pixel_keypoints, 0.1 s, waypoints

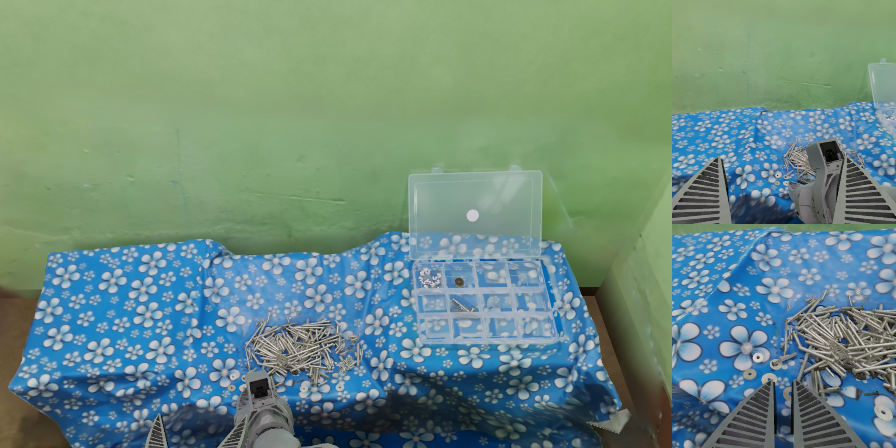R -166 342 1141, -26 -5 96, 95 -19 25, 17. L -204 303 856, 1 -42 91, 100 1 -1, 119. Camera 1098, -2 -66 -75

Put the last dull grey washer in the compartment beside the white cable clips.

R430771504414741505429736503
